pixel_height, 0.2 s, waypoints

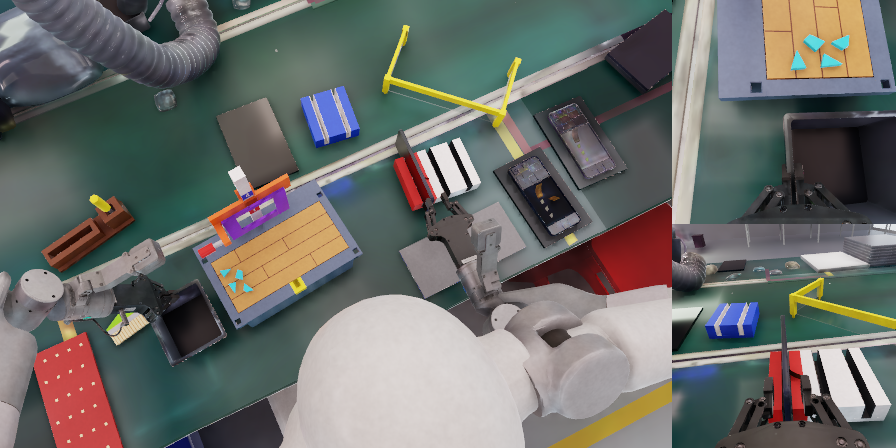R 197 938 324, -35 16 92, 94 1 35, 25. L -308 961 149, 54 83 17, 50 -16 -85, 3. Camera 1037, 0 96 29, 100 0 0

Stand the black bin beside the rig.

R438204100500500500501 L175292071499497499497
